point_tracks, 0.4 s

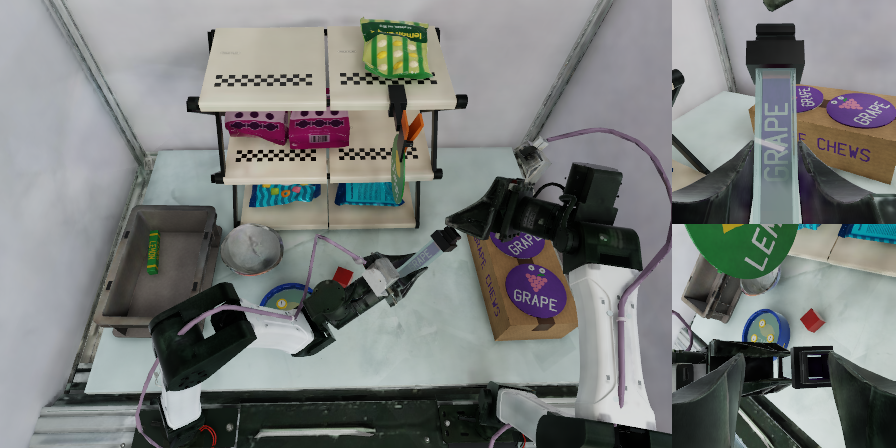R 222 -13 717, -73 -31 61, 66 -5 75, 63. L 156 76 794, 83 -55 4, 52 76 -39, 28. Camera 925, 1 -56 -83
0: (532.6, 239.5, 0.643)
1: (452.2, 217.6, 0.686)
2: (472.3, 215.8, 0.748)
10: (365.0, 297.9, 0.788)
11: (423.8, 273.2, 0.784)
12: (409.0, 253.5, 0.803)

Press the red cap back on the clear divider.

0: (502.4, 245.9, 0.627)
1: (422.4, 227.9, 0.683)
2: (450.4, 222.5, 0.738)
10: (365.1, 315.2, 0.816)
11: (421.6, 295.4, 0.822)
12: (416.9, 286.8, 0.831)
